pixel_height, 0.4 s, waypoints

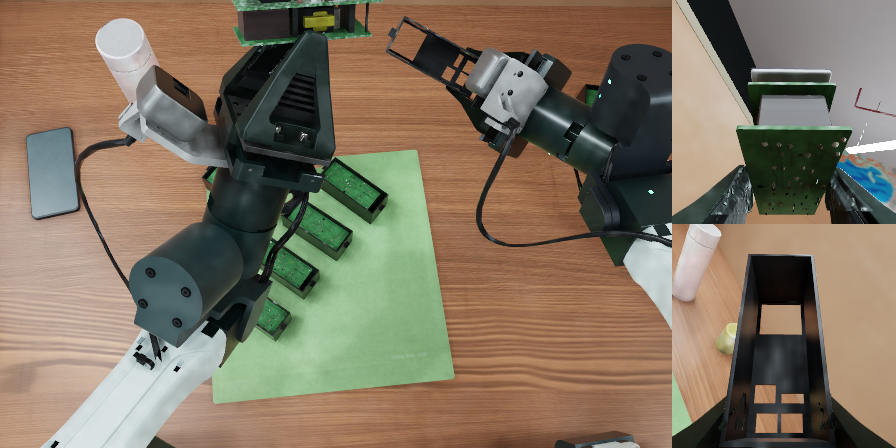R 144 547 375, -68 26 68, 46 -58 68, 40. L -21 333 256, 35 -74 58, 28 -51 -82, 34. Camera 863, 0 94 35, 100 -1 0

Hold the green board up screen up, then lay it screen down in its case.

R467078322481504506489 L281046540520500515489
